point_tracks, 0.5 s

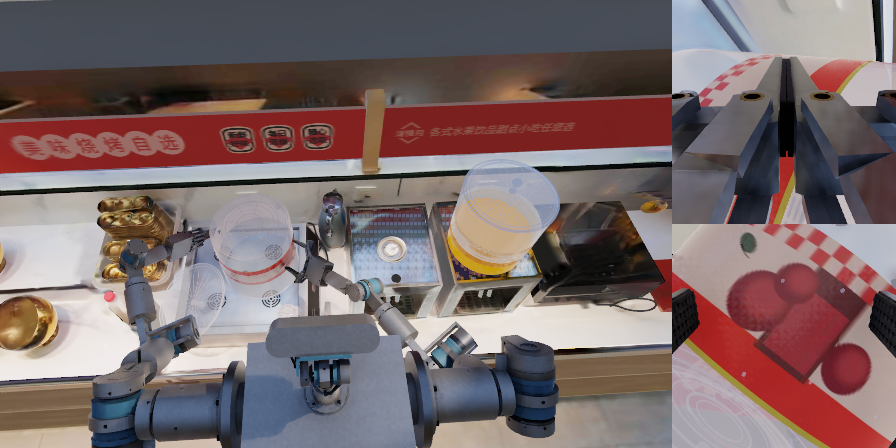R -168 108 1503, -64 -28 71, -28 95 12, 93. L -450 28 1540, 49 -27 83, 36 -80 -48, 0. Camera 1613, 0 -57 -82
0: (309.4, 265.1, 1.417)
1: (294.0, 238.8, 1.496)
2: (285.5, 268.2, 1.509)
10: (190.0, 241.4, 1.441)
11: (215.9, 229.4, 1.536)
12: (214.7, 233.6, 1.545)

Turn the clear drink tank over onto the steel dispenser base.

0: (309.3, 264.7, 1.418)
1: (293.5, 238.5, 1.496)
2: (285.5, 267.9, 1.510)
10: (191.0, 241.3, 1.440)
11: (217.3, 229.6, 1.533)
12: (216.2, 233.9, 1.543)
